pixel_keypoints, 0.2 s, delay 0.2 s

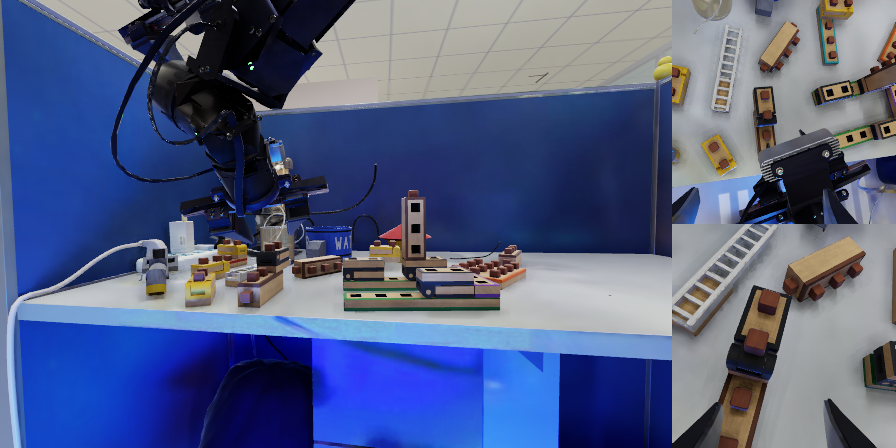R -90 14 424, 5 59 81, 98 -18 8, 49. L -164 -198 409, 35 80 49, 93 -24 -28, 59. Camera 124, -1 -100 -4

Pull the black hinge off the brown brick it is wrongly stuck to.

R379476429391554474445551444 L368197635425329587378349569
